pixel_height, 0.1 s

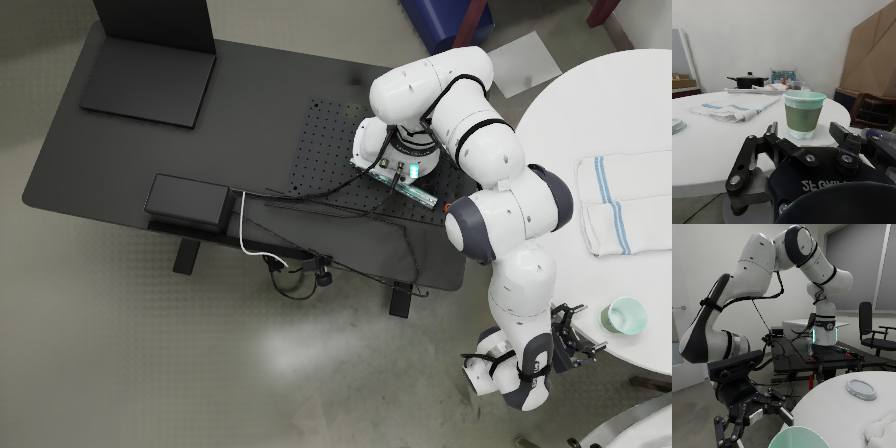R 612 1342 162, 92 3 38, 39 -2 -92, 89. Camera 1391, -1 96 29, 100 1 0

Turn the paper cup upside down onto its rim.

R598327053504501498500
